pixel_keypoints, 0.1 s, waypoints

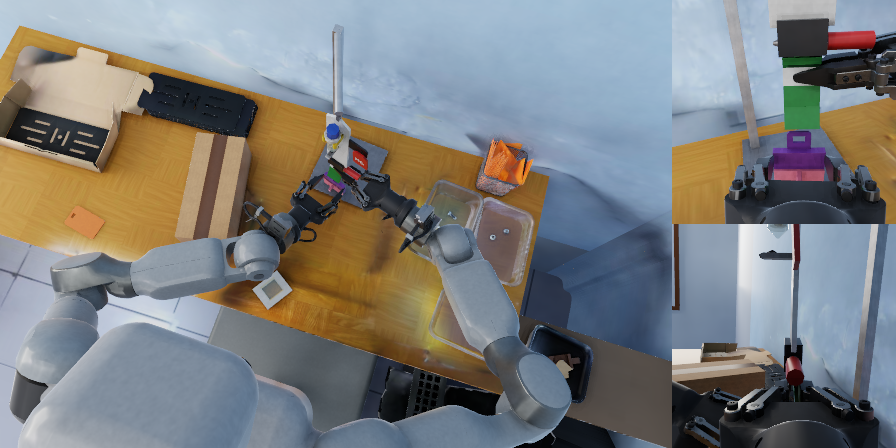R 5 -126 1193, -80 -56 22, 60 -79 15, 12. L -8 -97 1282, 55 -60 58, 79 60 -13, 58. Camera 1282, 0 -28 -96

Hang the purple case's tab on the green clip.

R546460500500421501505410499 L469483499504444499492431495
